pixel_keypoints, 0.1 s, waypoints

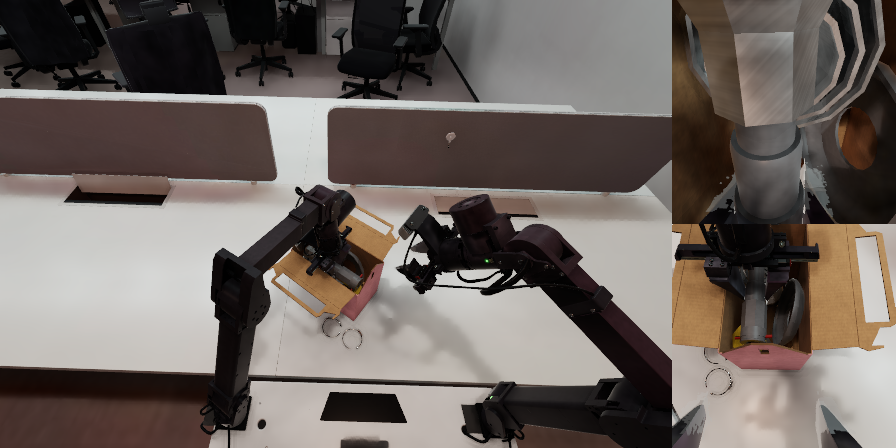R 152 73 616, -54 16 83, 61 -60 52, 60. L -4 119 794, 11 70 70, 61 -61 51, 32. Camera 817, 2 -64 -77

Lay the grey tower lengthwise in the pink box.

R624546500564570502581535497 L493522499505554503492578498
